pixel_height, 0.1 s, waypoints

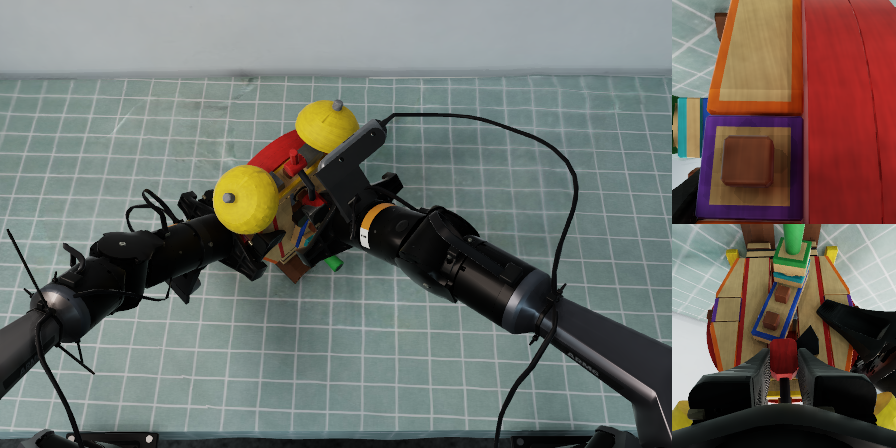R -21 650 307, -51 69 51, -72 -2 -69, 21. L -106 720 317, 55 64 53, -70 1 72, 61. Camera 852, 0 92 40, 100 0 0

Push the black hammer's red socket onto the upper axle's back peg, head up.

R319205202500500500479 L258223132500500500459
